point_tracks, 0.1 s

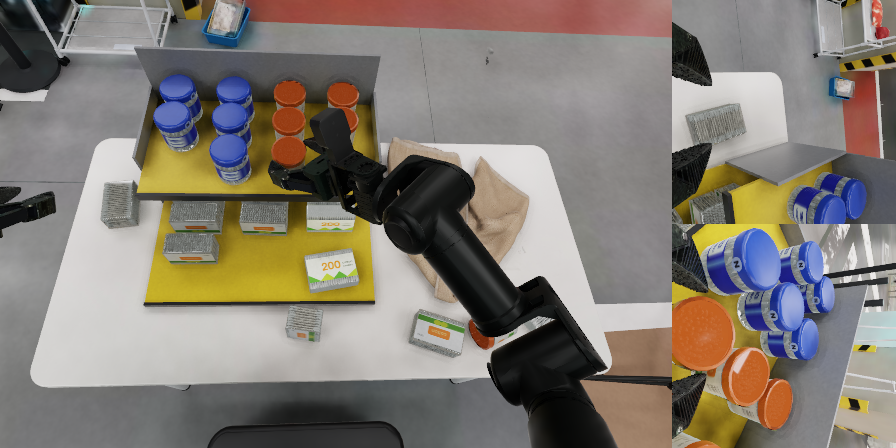R -95 -140 787, -60 -38 70, 75 -56 34, 75. L -520 -52 693, 4 -34 94, 99 13 1, 55. Camera 866, 6 -44 -89
0: (323.4, 170.2, 0.703)
1: (268.2, 165.1, 0.770)
2: (306.6, 140.7, 0.803)
10: (-25.7, 216.1, 0.581)
11: (57.3, 196.8, 0.694)
12: (14.1, 191.1, 0.693)

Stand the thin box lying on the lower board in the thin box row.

0: (326.5, 172.0, 0.697)
1: (270.6, 167.1, 0.765)
2: (309.5, 142.2, 0.798)
10: (-25.8, 216.1, 0.580)
11: (57.2, 196.8, 0.694)
12: (14.1, 191.1, 0.693)
